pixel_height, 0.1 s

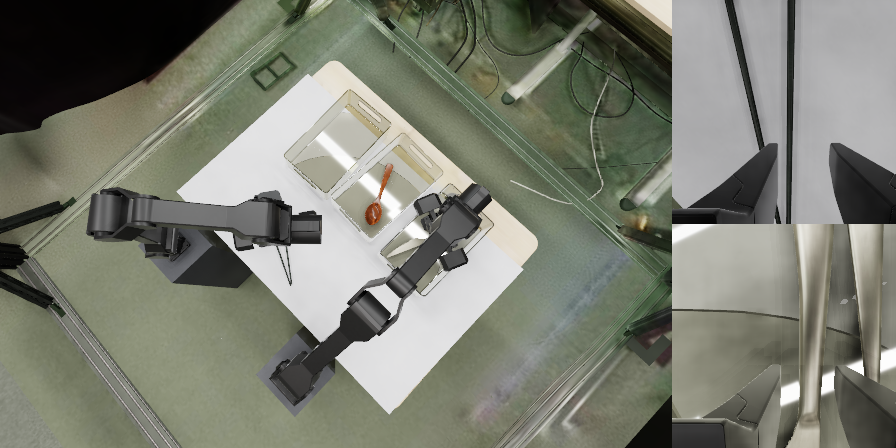R 257 960 154, 8 100 2, 37 -1 -93, 23. L -131 881 149, -2 99 13, 99 -1 17, 22. Camera 983, 0 98 19, 100 0 0

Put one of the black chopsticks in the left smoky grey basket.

R435236023500500500501 L281233102500500500499
